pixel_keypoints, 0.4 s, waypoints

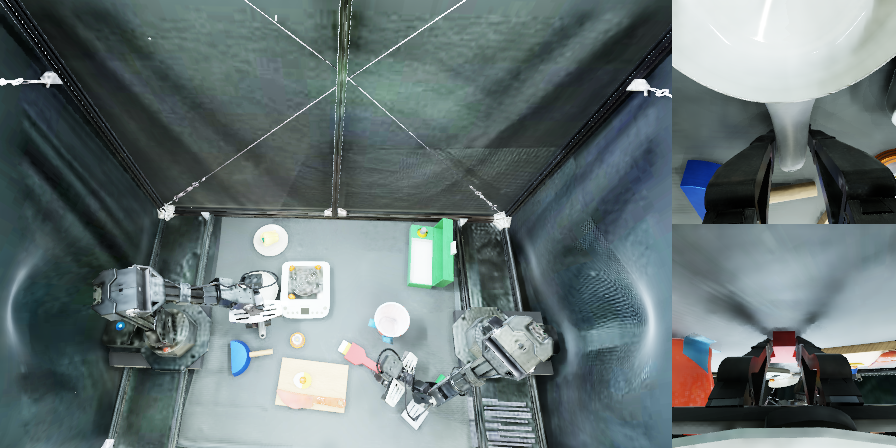R 121 431 1184, -65 -6 76, -53 75 -39, 22. L -229 312 1227, 1 49 87, 99 -13 6, 18. Camera 1263, 3 -43 -90

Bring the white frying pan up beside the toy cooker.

R571736500541710496539719504 L418633500430649500423651501
